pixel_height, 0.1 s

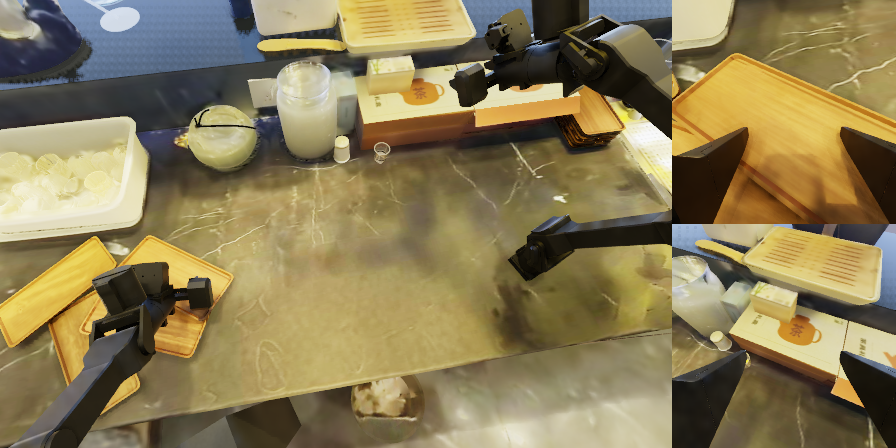R 267 449 534, -38 66 65, 86 -2 52, 86. L -353 695 184, -14 76 64, 99 8 11, 86. Camera 732, 0 91 42, 100 0 0

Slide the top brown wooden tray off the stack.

R472074283500500500500 L177281034499497499500
